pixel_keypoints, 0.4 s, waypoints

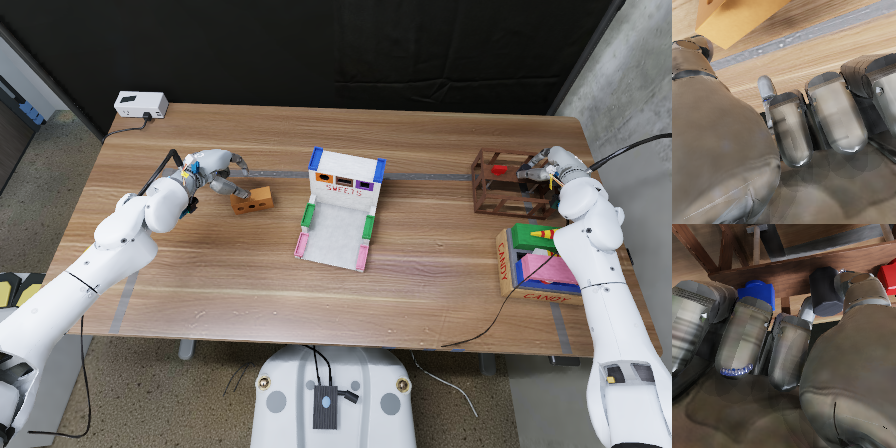R 480 -135 909, -22 20 96, -78 55 -29, 22, tips -61 -149 228, -59 -180 229, -28 -145 132, -7 -147 129, 13 -153 122. L -226 -98 884, 24 40 88, -22 -87 45, 50, tips -71 138 220, -73 199 220, -33 152 123, -12 153 120, 8 159 113. Camera 848, 0 -46 -89

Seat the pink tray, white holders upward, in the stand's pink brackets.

R726393501694412504680430498t496507502i497493502 L384400501408422502412460499t500501500i500499500
